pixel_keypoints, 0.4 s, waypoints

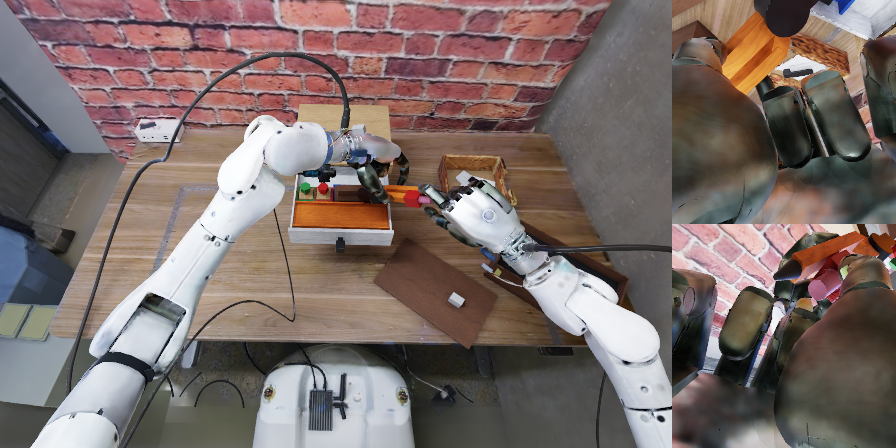R 174 -45 623, -63 -19 75, 37 77 51, 34, tips 41 -139 241, 42 -183 241, 32 -140 150, 53 -143 143, 67 -149 120. L 120 -66 677, 44 67 60, 48 -74 48, 31, tips -7 146 238, -7 189 237, 4 149 142, 22 154 133, 41 162 118. Camera 833, 0 -52 -85

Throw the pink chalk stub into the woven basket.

R650478503587454512591475496t502493497i501508497 L536382500559448489556458511i500500500
